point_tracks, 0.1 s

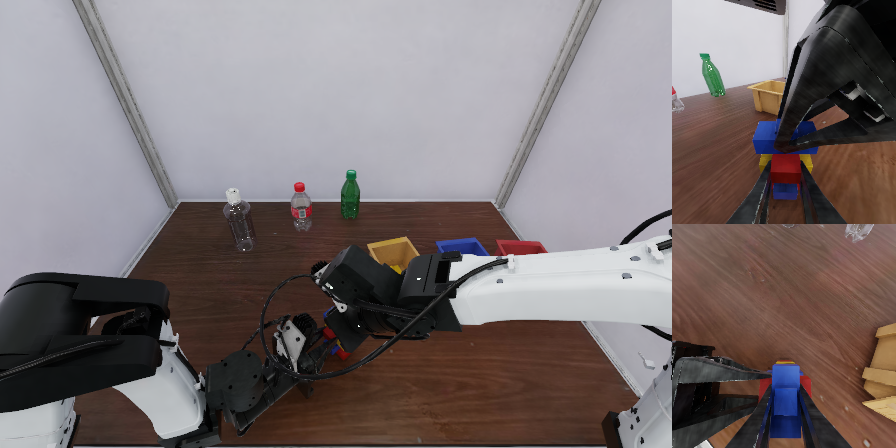R 5 181 528, -39 37 84, 72 -45 53, 26. L -16 213 530, 73 -34 60, 68 46 -57, 26. Camera 575, 0 -77 -63
0: (370.3, 313.5, 0.426)
1: (330.0, 328.2, 0.515)
2: (347.3, 312.8, 0.540)
10: (272.6, 380.1, 0.459)
11: (335.7, 345.8, 0.517)
12: (319.5, 329.1, 0.543)

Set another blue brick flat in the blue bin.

0: (370.6, 301.0, 0.408)
1: (332.6, 313.2, 0.503)
2: (340.6, 306.5, 0.514)
10: (271.4, 380.7, 0.459)
11: (329.3, 341.1, 0.526)
12: (322.2, 333.8, 0.537)
